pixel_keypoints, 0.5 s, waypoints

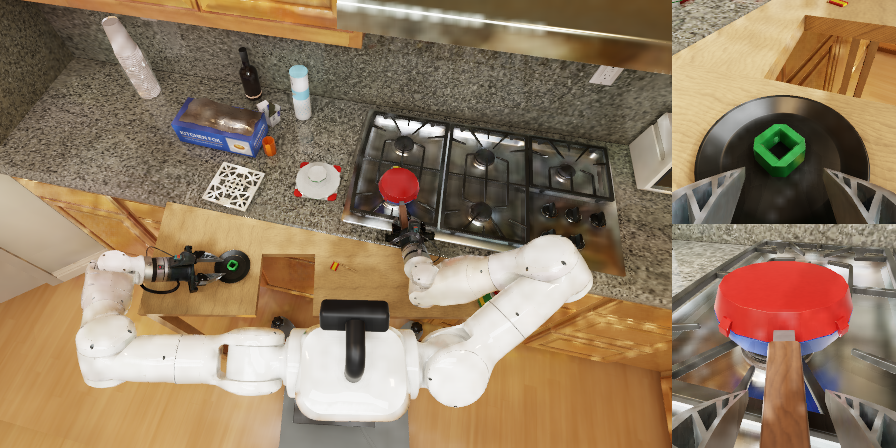R 217 -10 1196, -3 -61 79, 100 -4 1, 46. L -360 136 1161, 80 5 59, 28 84 -46, 44. Camera 1102, -1 -47 -88

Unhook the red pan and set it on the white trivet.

R575532500556496500580494500 L339565492382580491378549494
